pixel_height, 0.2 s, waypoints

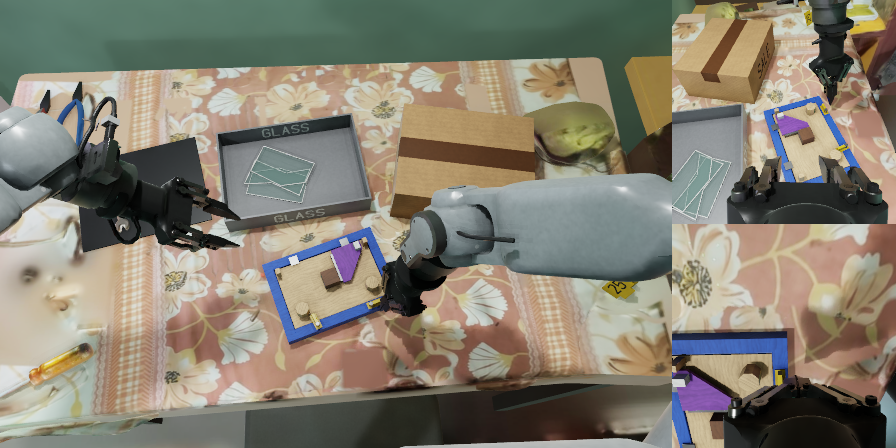R 82 876 226, -25 96 -9, 35 1 -94, 0. L -153 697 298, 67 74 3, 4 0 -100, 44. Camera 916, 0 91 41, 100 0 0

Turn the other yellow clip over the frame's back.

R380304041500499502500 L233231219500500500501
